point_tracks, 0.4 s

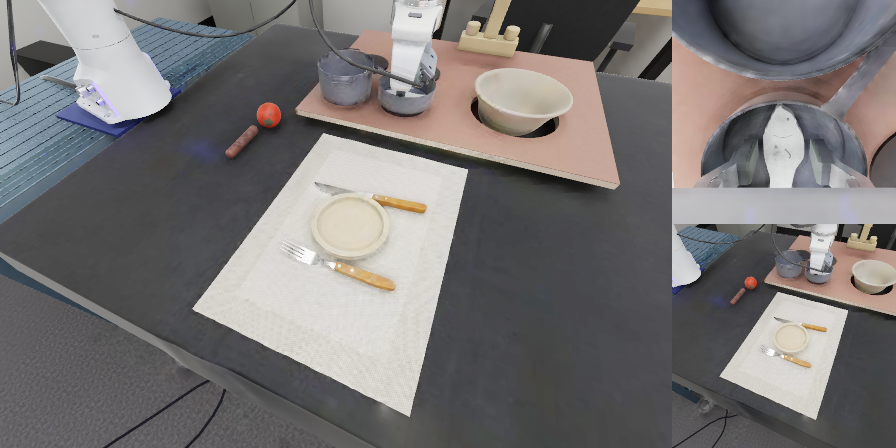R 142 -285 603, 0 59 81, 27 -78 56, 46. Camera 389, -2 -58 -81
0: (414.1, 28.1, 0.506)
1: (399.5, 100.3, 0.585)
2: (403.8, 84.6, 0.622)

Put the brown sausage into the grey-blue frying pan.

0: (414.7, 22.2, 0.499)
1: (400.7, 96.3, 0.577)
2: (405.0, 80.4, 0.614)
